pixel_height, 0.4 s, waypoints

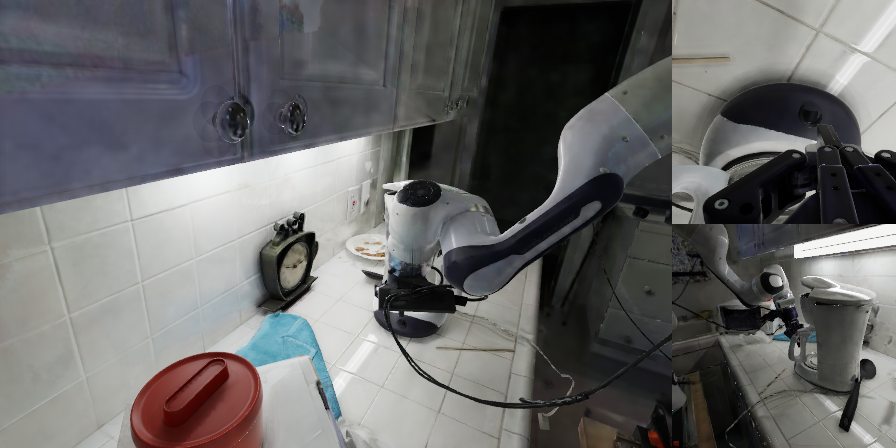R 166 469 689, 8 92 39, -100 6 7, 0. Camera 550, 1 36 93, 100 -4 0

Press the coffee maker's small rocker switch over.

R401317059500500500500
